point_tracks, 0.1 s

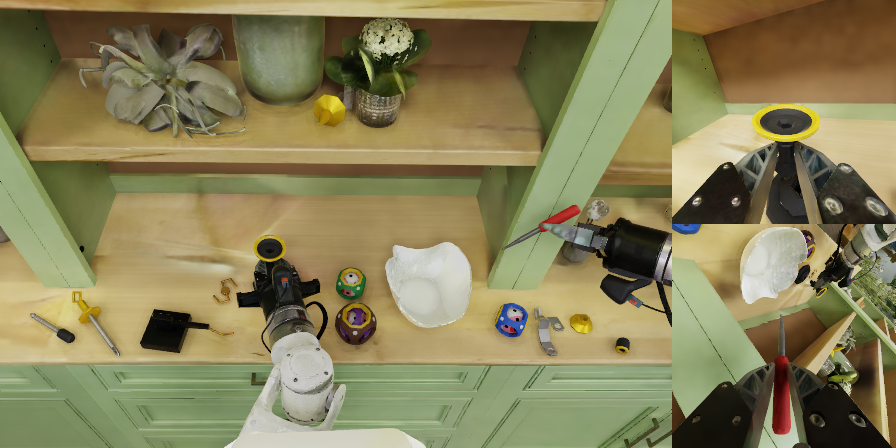R 346 -2 832, -75 -27 60, -62 -2 -78, 16. L -126 73 994, -29 -58 76, 96 -14 26, 17. Camera 909, 2 -65 -76
0: (635.6, 244.9, 0.760)
1: (556.4, 222.8, 0.846)
2: (549.8, 222.2, 0.818)
10: (283.5, 306.1, 0.902)
11: (279.4, 260.7, 0.999)
12: (260.3, 263.8, 0.989)

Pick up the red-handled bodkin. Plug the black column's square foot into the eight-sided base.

0: (640.8, 243.0, 0.758)
1: (559.9, 220.2, 0.838)
2: (556.1, 220.2, 0.823)
10: (285.5, 306.3, 0.907)
11: (276.2, 262.2, 1.001)
12: (265.1, 264.4, 0.996)
